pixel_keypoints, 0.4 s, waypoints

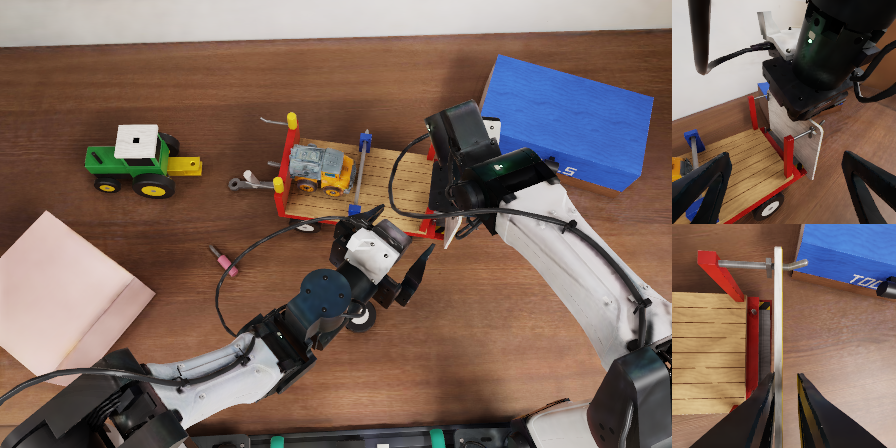R 189 -52 816, 15 -8 99, 98 11 -14, 17. L 90 10 750, 65 -64 40, 75 61 -24, 83. Camera 898, 0 -36 -93

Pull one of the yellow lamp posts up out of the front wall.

R622432437601423446631428445 L498641491578580517520520514
